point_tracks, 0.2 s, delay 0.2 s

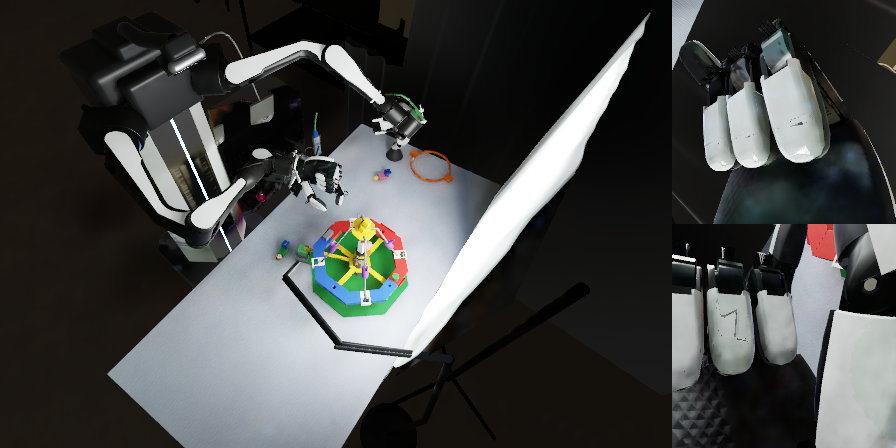R -13 -56 1011, 33 94 7, -93 34 -15, 26, tips 39 94 67, 40 43 72, 23 74 8, 39 72 -5, 53 72 -17. L 222 -308 1320, 17 57 81, 22 -82 53, 43, tips 29 -106 73, 30 -37 76, 20 -74 9, 32 -73 -5, 47 -73 -20. Camera 1024, 0 -54 -84
0: (316.9, 163.6, 1.002)
1: (338.8, 201.5, 1.014)
2: (323.5, 207.0, 1.007)
3: (0.039, 0.094, 0.067)
4: (0.040, 0.043, 0.072)
5: (0.023, 0.074, 0.008)
6: (0.039, 0.072, -0.005)
7: (0.053, 0.072, -0.017)
10: (395.4, 113.5, 1.223)
11: (397.5, 134.2, 1.337)
12: (395.3, 146.1, 1.303)
13: (0.029, -0.106, 0.073)
14: (0.030, -0.037, 0.076)
15: (0.020, -0.074, 0.009)
16: (0.032, -0.073, -0.005)
17: (0.047, -0.073, -0.020)

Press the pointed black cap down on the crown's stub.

0: (316.9, 163.6, 1.002)
1: (339.8, 201.2, 1.015)
2: (322.6, 207.3, 1.007)
3: (0.039, 0.093, 0.067)
10: (395.2, 117.3, 1.236)
11: (397.3, 137.7, 1.349)
12: (395.1, 149.0, 1.318)
13: (0.029, -0.107, 0.073)
